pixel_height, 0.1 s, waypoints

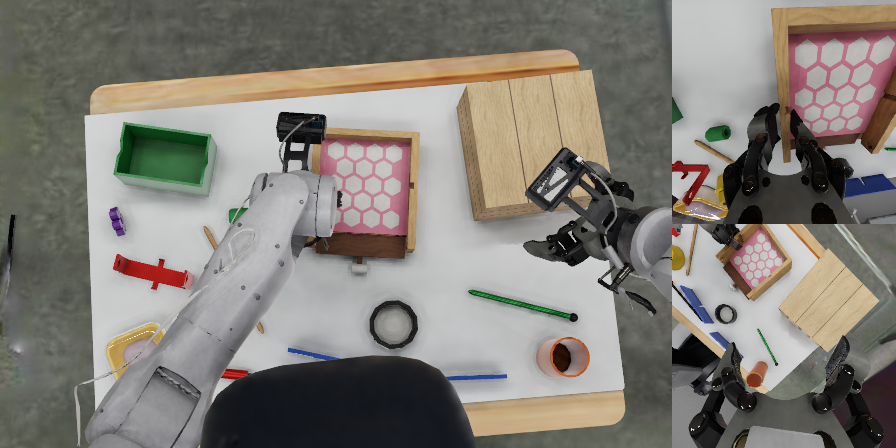R 279 1095 206, -44 82 37, 65 0 76, 120. L -33 1305 268, 7 97 25, 100 -5 -7, 13. Camera 1345, 0 99 17, 100 0 0

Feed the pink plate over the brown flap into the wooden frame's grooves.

R555210250500501501500 L315195038500501499515
